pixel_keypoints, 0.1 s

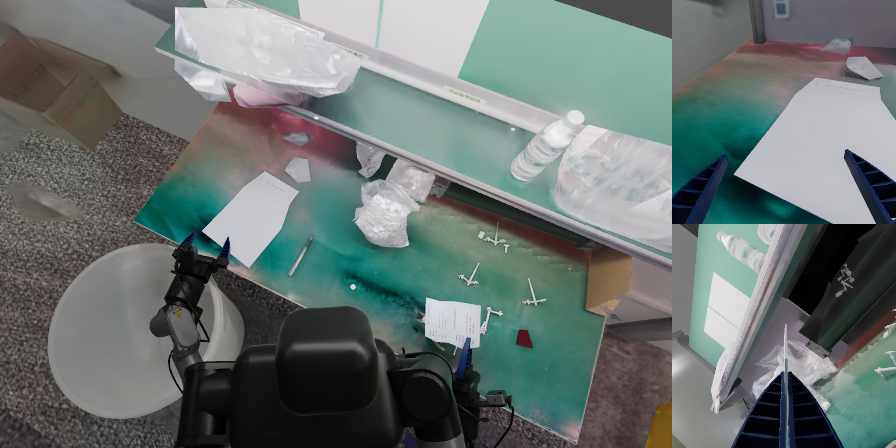R 343 309 969, 12 -99 1, 58 8 81, 2. L -389 45 1151, 19 -79 58, 98 17 -9, 102. Camera 1172, 0 -34 -94

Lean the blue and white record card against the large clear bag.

R625737500626670503628668496
